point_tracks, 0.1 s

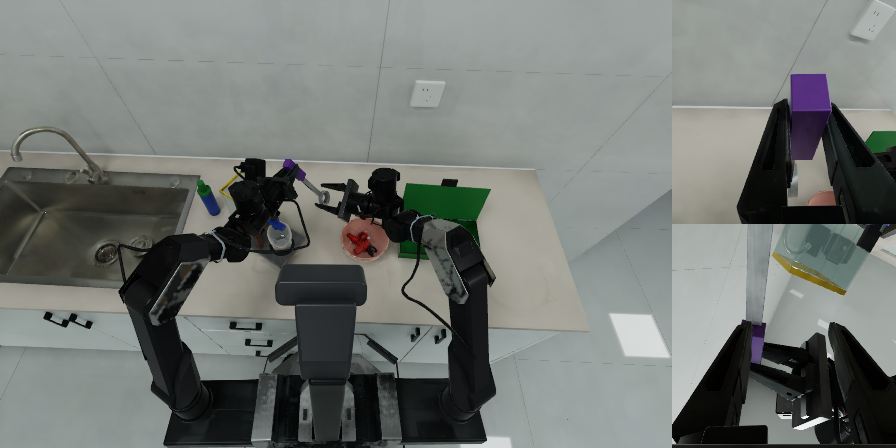R -34 -73 899, -90 -21 37, -27 96 -11, 43. L -111 -136 852, 43 -74 52, 84 11 -53, 18. Camera 981, 1 -52 -85
0: (365.9, 204.8, 0.854)
1: (326.1, 184.4, 0.902)
2: (319.4, 207.3, 0.896)
10: (265.3, 203.6, 0.790)
11: (297.2, 169.2, 0.842)
12: (285.3, 168.8, 0.862)

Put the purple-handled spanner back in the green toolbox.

0: (371.3, 198.4, 0.849)
1: (330.6, 179.8, 0.899)
2: (324.3, 202.2, 0.889)
10: (271.6, 207.6, 0.800)
11: (299.4, 172.3, 0.855)
12: (293.3, 172.2, 0.866)
